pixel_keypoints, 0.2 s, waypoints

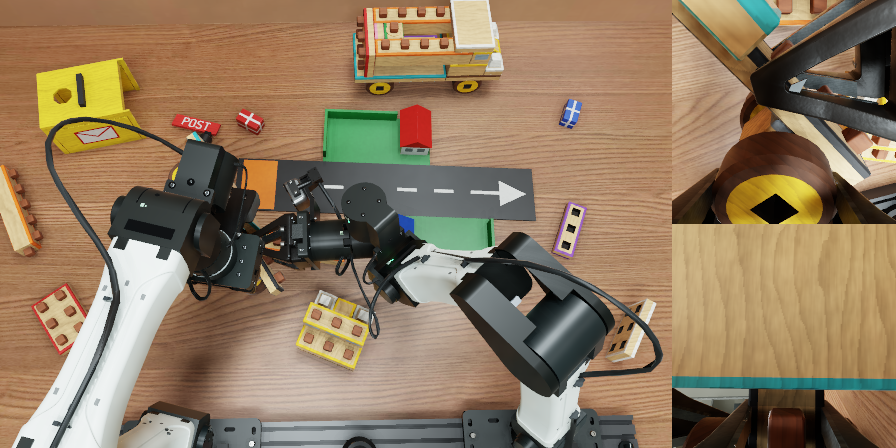R -118 31 807, -99 7 13, 14 26 96, 31. L -133 62 757, 14 27 95, 97 13 -18, 51. Camera 908, 1 -34 -94

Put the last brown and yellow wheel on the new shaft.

R501524500414528509422537492 L371540499422574502382564498
